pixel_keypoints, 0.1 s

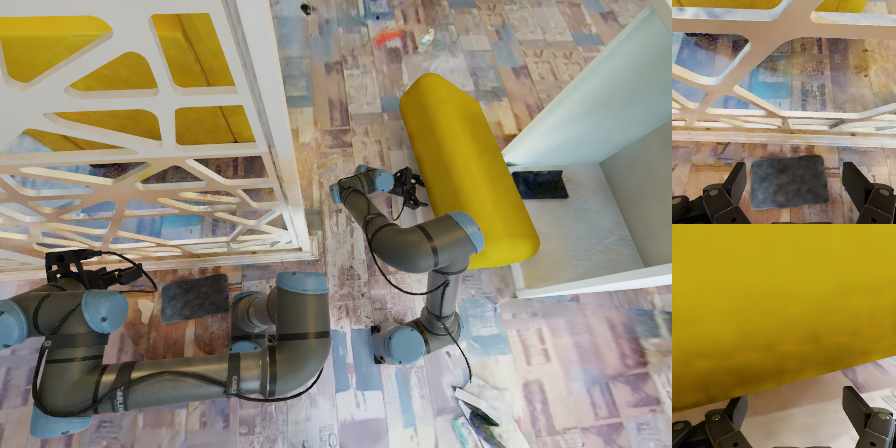R 378 -116 1215, 93 25 27, -15 92 -36, 87. L -562 118 775, -6 -17 98, 99 -10 4, 87. Camera 1217, 4 -34 -94

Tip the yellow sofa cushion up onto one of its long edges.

R568442486593436490592475487 L255592500312563500267569500
